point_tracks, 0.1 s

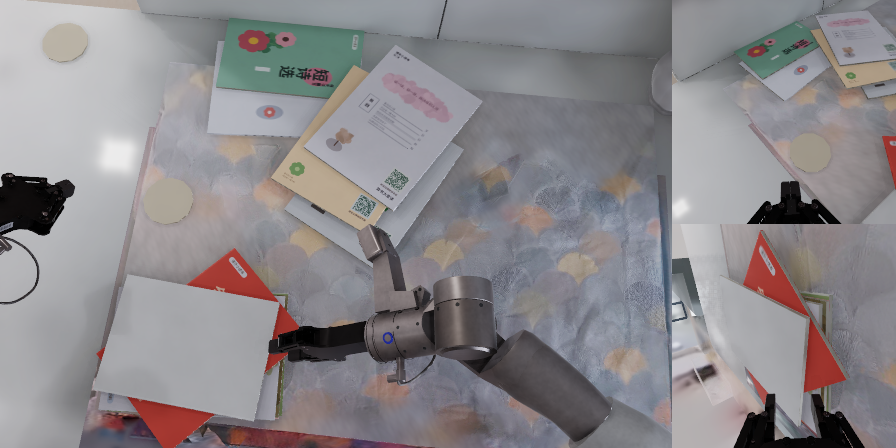R -64 167 899, -82 24 53, 58 38 72, 33. L -351 -46 886, 58 -37 73, 71 66 -24, 0. Camera 962, 0 -34 -94
0: (363.6, 337.2, 0.835)
1: (274.6, 345.6, 0.880)
2: (299.7, 355.5, 0.918)
10: (-22.3, 222.4, 0.799)
11: (71.3, 193.7, 0.884)
12: (61.8, 183.7, 0.889)

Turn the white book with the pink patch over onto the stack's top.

0: (367.1, 337.5, 0.834)
1: (277.7, 345.8, 0.879)
2: (302.8, 355.9, 0.917)
10: (-22.3, 222.3, 0.799)
11: (71.3, 193.7, 0.884)
12: (61.8, 183.7, 0.889)
